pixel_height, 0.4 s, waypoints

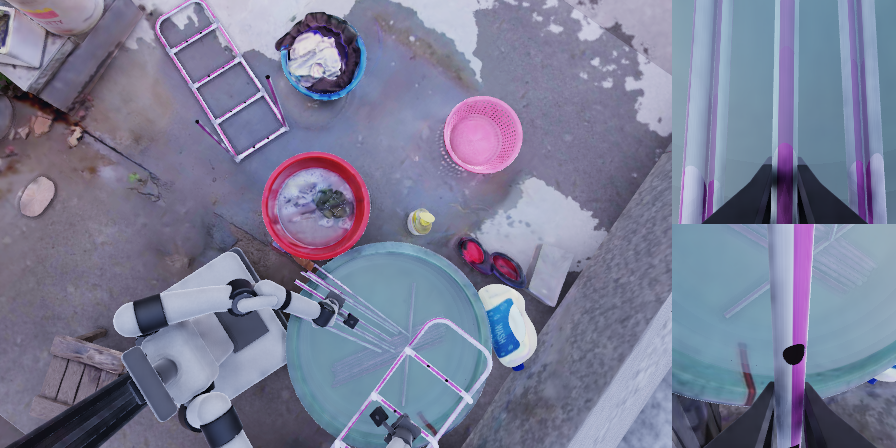R 223 1284 -543, 24 96 17, 58 -28 76, 16. L -1 1505 -220, 11 99 -7, -56 1 -83, 13. Camera 1664, 1 100 5, 100 -1 0

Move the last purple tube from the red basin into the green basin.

R404418380500500500484 L334305159499501500512
